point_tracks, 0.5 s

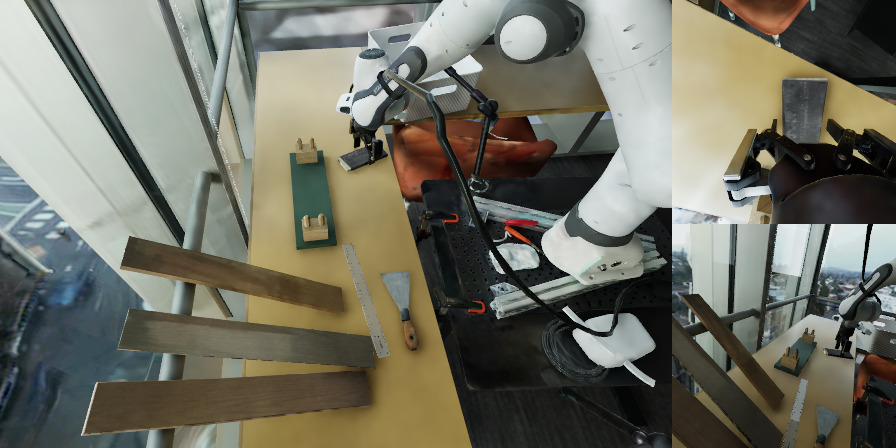R 92 -225 1184, 0 60 80, 49 70 -52, 86. Camera 827, 0 -60 -80
0: (366.5, 125.3, 1.088)
1: (355.8, 145.7, 1.211)
2: (372.9, 165.1, 1.156)

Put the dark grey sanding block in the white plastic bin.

0: (366.1, 124.4, 1.085)
1: (360.3, 150.3, 1.194)
2: (367.9, 158.8, 1.169)
